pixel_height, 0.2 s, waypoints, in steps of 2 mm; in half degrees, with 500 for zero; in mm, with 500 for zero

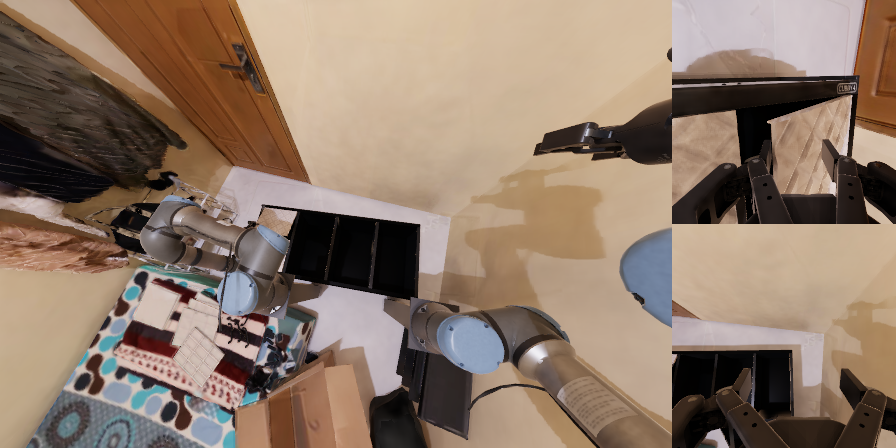R 391 322 238, 8 87 48, 98 1 -18, 88. L -675 1210 409, 9 85 52, 15 -53 84, 53. Camera 1598, -9 94 33, 100 10 0

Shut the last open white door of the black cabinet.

L258230186504500499499
